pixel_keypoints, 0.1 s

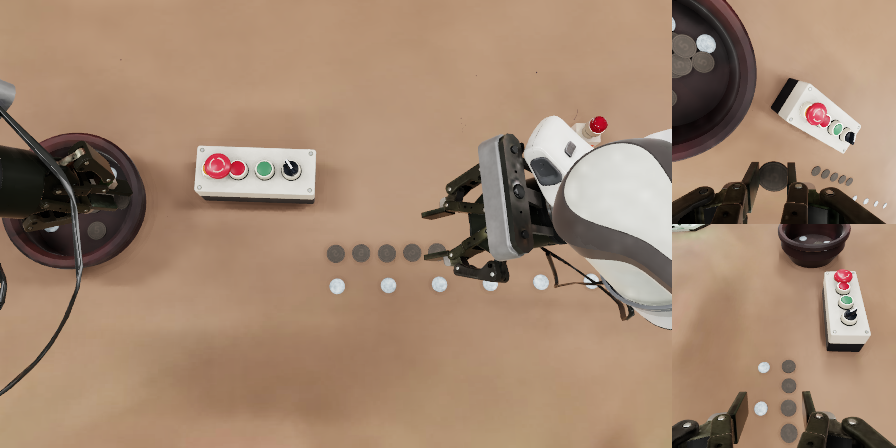R 121 14 713, -67 19 72, -4 -98 22, 50. L -279 -36 716, 50 6 87, 71 -59 -37, 27. Camera 892, 2 -18 -98

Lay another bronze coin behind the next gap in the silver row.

R677465491581533466577449464 L187462469297459457290472449
